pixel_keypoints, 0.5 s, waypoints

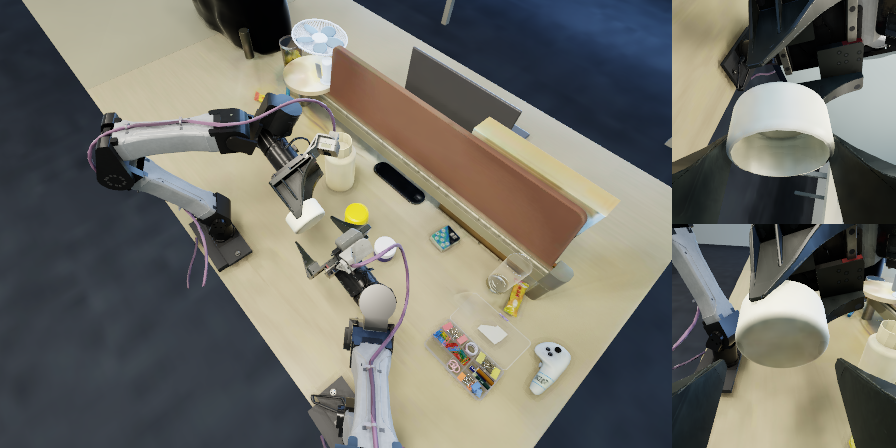R -38 18 671, -61 -78 17, 79 -57 24, 86. L -67 -23 681, 59 79 -15, -11 -11 -99, 73. Camera 877, -1 -51 -86

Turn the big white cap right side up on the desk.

R506560511448513510492468512 L435417500464480532470486471
